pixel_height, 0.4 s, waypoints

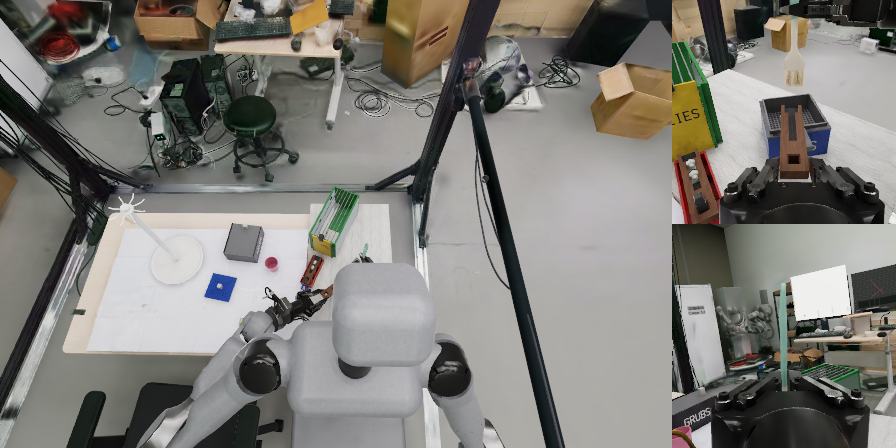R 74 1139 482, -57 1 82, 82 14 56, 6. L -49 1260 384, 69 52 51, 60 0 -80, 30. Camera 1365, -1 88 47, 100 1 0

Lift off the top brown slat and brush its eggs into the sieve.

R357265226500493501494 L309295106500495500488
